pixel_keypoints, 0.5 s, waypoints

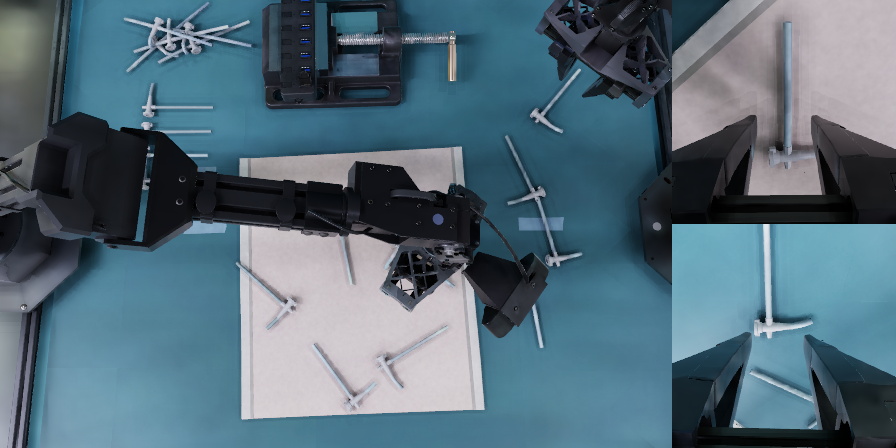R 307 -182 746, 3 22 98, 74 65 -17, 30. L 114 45 759, 3 22 98, -61 78 -16, 29. Camera 784, -3 -22 -97

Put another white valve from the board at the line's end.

R782209500724266500758305500 L599529522572577519597529520
